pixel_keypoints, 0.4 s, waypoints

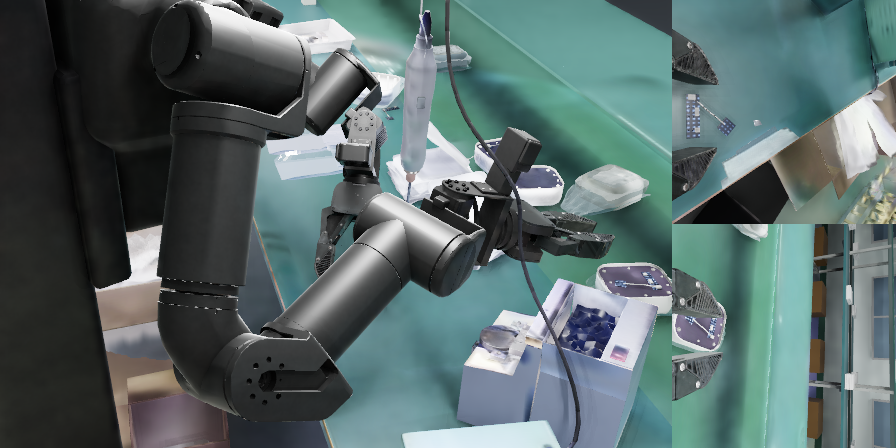R 352 19 1133, 88 7 47, 38 48 -79, 34. L 19 97 1229, -12 97 -21, -99 -9 15, 59. Camera 754, 0 -86 -51

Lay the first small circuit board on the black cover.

R692512500749508498772535502 L521503510487618509537625511
